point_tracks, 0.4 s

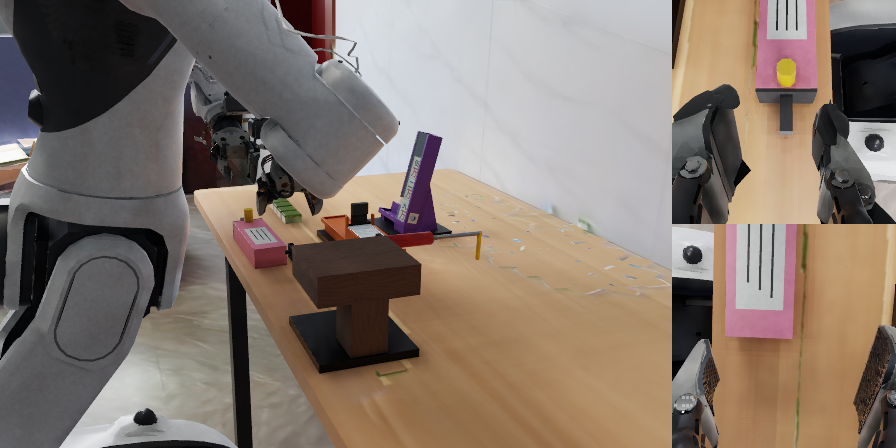R -87 -27 1178, -23 59 78, 92 -12 36, 84. L -186 -97 1364, 31 73 -61, -93 12 -34, 39. Camera 442, 0 -95 -31
0: (297.7, 161.9, 1.084)
1: (255.3, 211.6, 1.159)
2: (313.3, 204.6, 1.196)
10: (228.6, 135.0, 1.437)
11: (227.0, 176.2, 1.354)
12: (256.3, 173.4, 1.374)

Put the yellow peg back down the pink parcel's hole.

0: (304.8, 150.7, 1.070)
1: (261.0, 201.4, 1.145)
2: (319.3, 194.4, 1.183)
10: (227.5, 127.9, 1.448)
11: (225.4, 168.3, 1.365)
12: (255.1, 165.6, 1.386)
